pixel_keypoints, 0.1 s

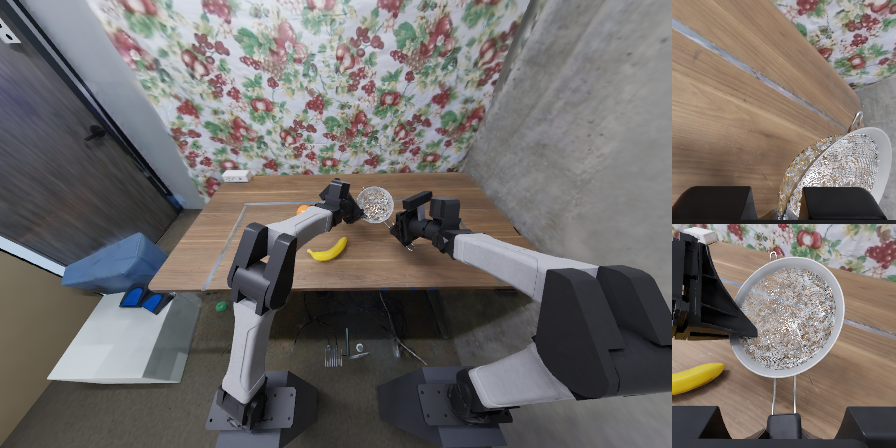R 213 26 669, -45 -21 87, 86 -37 36, 28. L 107 -33 728, 50 -17 85, 67 -55 -50, 6. Camera 634, -2 -69 -73

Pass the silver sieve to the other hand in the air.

R588526500549519489568504511 L514494501529486505526489497
